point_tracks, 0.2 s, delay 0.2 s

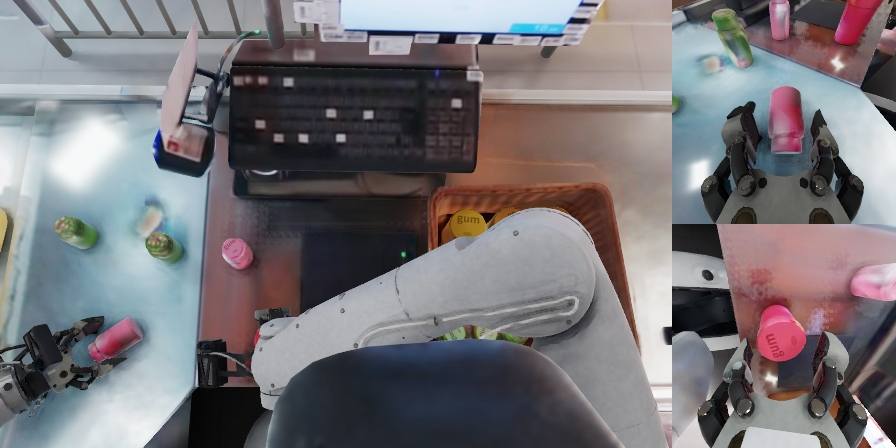R -107 197 859, -22 11 97, -8 -99 10, 86. L -406 211 910, 78 -41 47, 55 80 -22, 70. Camera 964, 0 -27 -96
0: (280.9, 348.6, 0.743)
1: (275.3, 371.2, 0.854)
2: (270.9, 308.3, 0.864)
10: (41.4, 377.4, 0.853)
11: (123.1, 362.4, 0.899)
12: (100.4, 319.7, 0.920)

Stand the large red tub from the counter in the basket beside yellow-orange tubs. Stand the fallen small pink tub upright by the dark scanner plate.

0: (281.1, 348.8, 0.744)
1: (274.7, 359.7, 0.857)
2: (271.8, 320.2, 0.864)
10: (41.5, 377.3, 0.853)
11: (118.0, 352.7, 0.904)
12: (105.4, 328.9, 0.915)
